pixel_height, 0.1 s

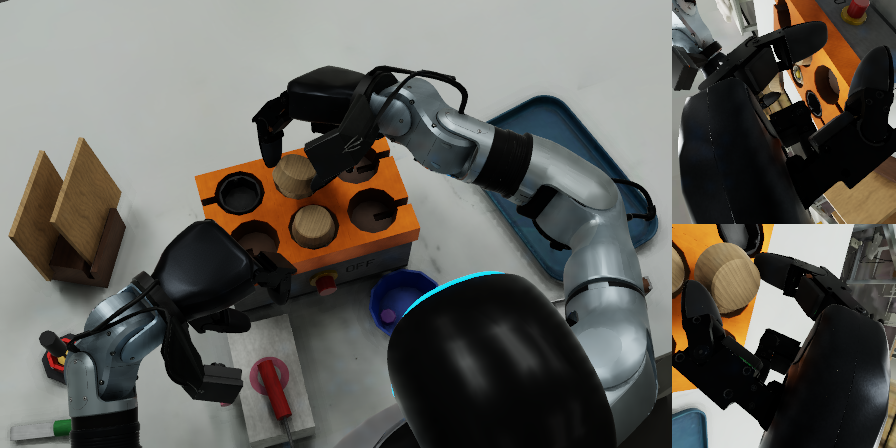R -43 781 435, -28 89 -36, -86 -8 50, 42, tips 11 61 133, 10 108 133, -36 41 63. L -77 801 287, 34 94 7, -80 33 -49, 31, tips 3 -68 130, 3 -103 131, -41 -45 60. Camera 950, 0 90 43, 100 0 0

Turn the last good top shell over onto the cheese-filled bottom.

R295166153529493473486i500500500 L265352104473517517508t500500500i500500500
